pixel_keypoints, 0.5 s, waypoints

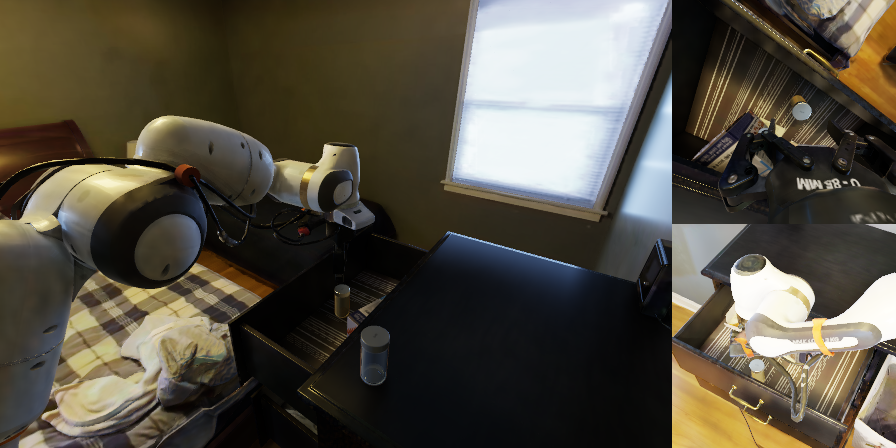R 13 131 881, 0 89 45, 10 -45 89, 88. Camera 464, -1 -90 -44

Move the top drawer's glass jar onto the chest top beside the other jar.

R506557565504629563507593557
